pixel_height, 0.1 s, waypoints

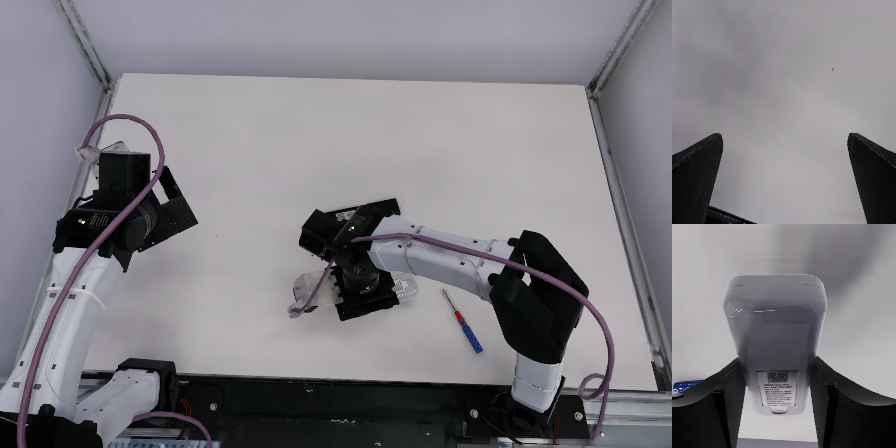R 75 882 353, 4 100 2, -30 -1 95, 46. L -302 771 423, -21 77 60, 88 -11 45, 92. Camera 945, 0 87 49, 100 0 0

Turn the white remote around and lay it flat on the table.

R376302032496465502484 L156229174
